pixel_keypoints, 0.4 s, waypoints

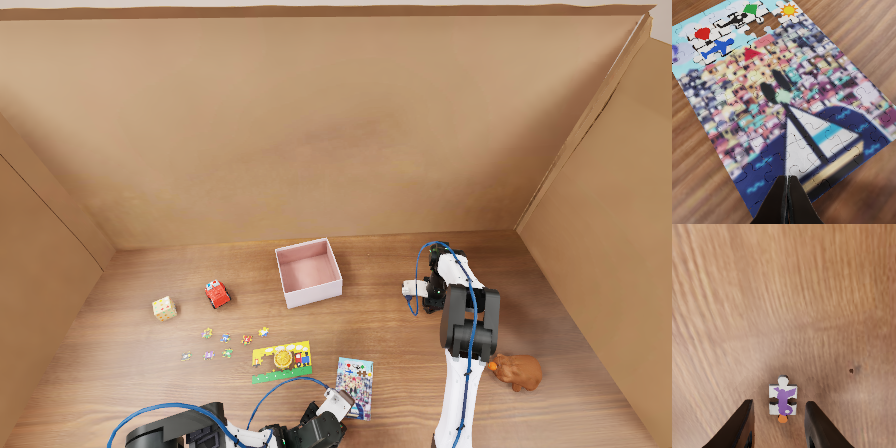R 300 267 976, 1 71 70, 18 -69 70, 26. L 7 482 777, 49 9 87, 74 48 -47, 2. Camera 909, -1 -70 -72

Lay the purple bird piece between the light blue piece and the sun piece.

R600595507592633510592618503 L477816500507788498499774503
